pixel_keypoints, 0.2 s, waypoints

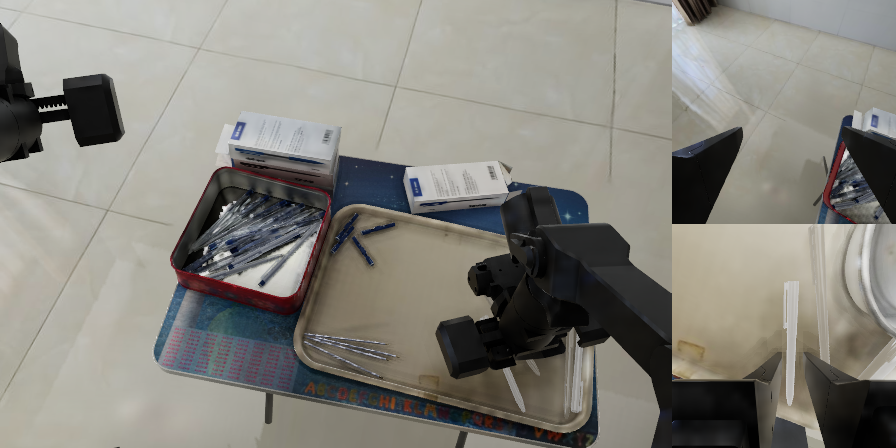R 209 161 721, 0 55 84, 97 -20 13, 18. L -307 -109 603, -18 -25 95, 97 -18 14, 86. Camera 719, 0 -54 -84

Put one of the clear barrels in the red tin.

R697638505657703505683693504 L159358500
